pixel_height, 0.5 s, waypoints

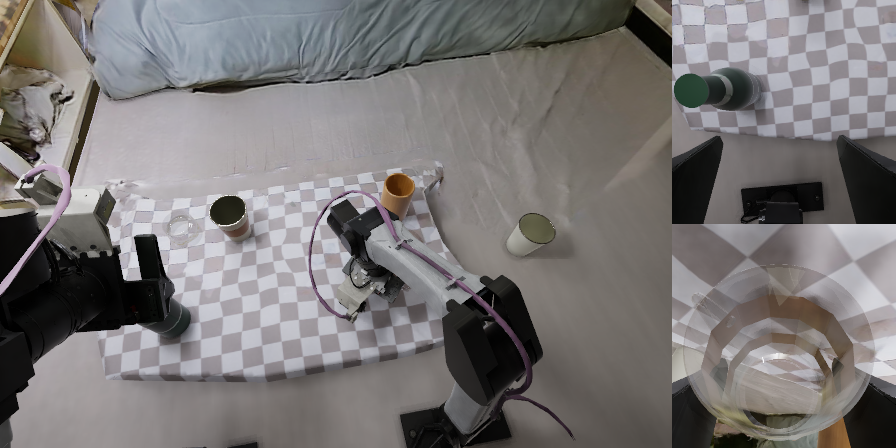R 130 717 303, 30 95 9, -76 19 62, 78. L -270 440 148, -5 74 67, 100 0 7, 87. Camera 755, 0 87 49, 100 0 0

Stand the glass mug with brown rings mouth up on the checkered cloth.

R394255077503503504459 L134288315500500500501
